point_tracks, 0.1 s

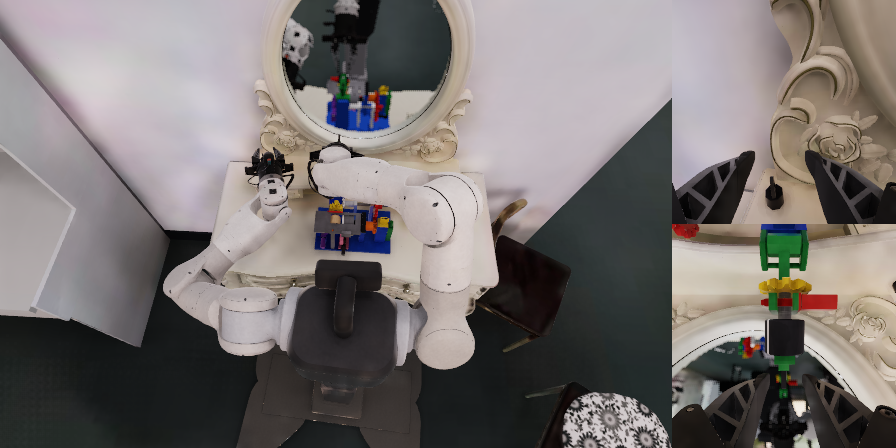R 7 -220 1141, 4 -38 93, -100 -6 2, 31. L -225 -233 1277, -18 -73 66, 98 -10 16, 44. Camera 1242, 1 -47 -88
0: (336.8, 157.2, 1.030)
1: (347.3, 148.6, 1.140)
2: (329.7, 147.7, 1.141)
10: (269.3, 176.0, 1.198)
11: (276.6, 151.3, 1.282)
12: (256.7, 152.7, 1.272)

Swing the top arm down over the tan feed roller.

0: (336.8, 157.2, 1.030)
1: (347.1, 148.6, 1.140)
2: (329.9, 147.7, 1.141)
10: (270.7, 177.5, 1.207)
11: (277.2, 153.4, 1.293)
12: (257.4, 155.2, 1.283)
